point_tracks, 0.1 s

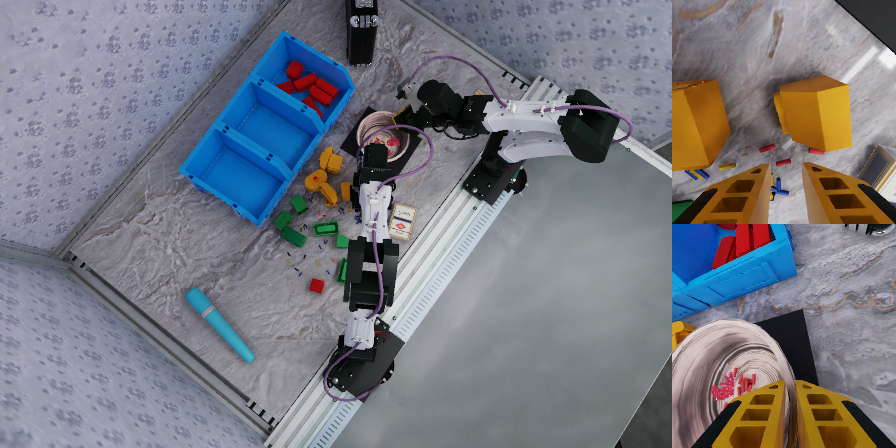R 163 -279 1306, -65 -12 75, 63 -64 44, 6. L 86 -51 1298, 1 16 99, 100 -2 -1, 21. Camera 1290, 1 -20 -98
0: (434.2, 115.9, 1.216)
1: (394.9, 120.6, 1.300)
2: (400.7, 115.2, 1.311)
10: (371.6, 194.2, 1.180)
11: (376.8, 204.2, 1.298)
12: (361.0, 204.5, 1.298)

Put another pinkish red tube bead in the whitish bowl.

0: (434.2, 115.9, 1.215)
1: (395.4, 120.1, 1.301)
2: (400.1, 115.6, 1.310)
10: (371.3, 195.3, 1.183)
11: (376.4, 206.2, 1.301)
12: (360.4, 206.2, 1.301)
